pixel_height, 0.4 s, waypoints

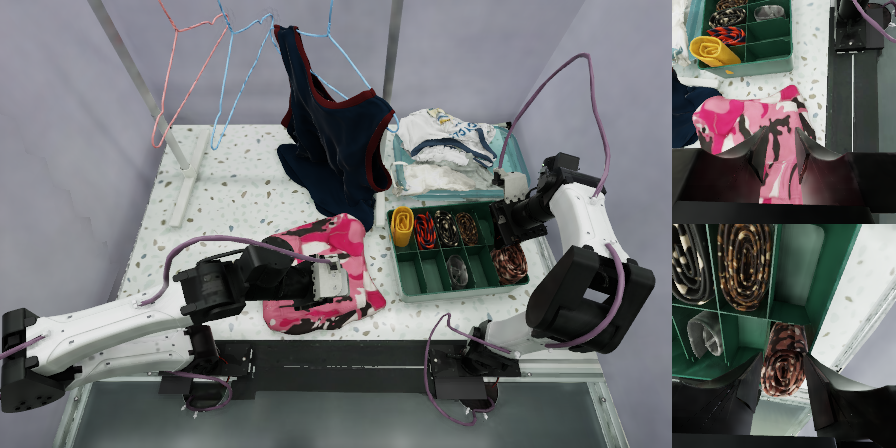R 413 735 364, -8 97 24, 96 1 29, 47. L 0 651 218, 85 50 17, 9 17 -98, 30. Camera 854, 0 87 48, 100 0 0

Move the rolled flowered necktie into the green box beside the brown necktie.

R522225195500500500456 L335287202500500500499
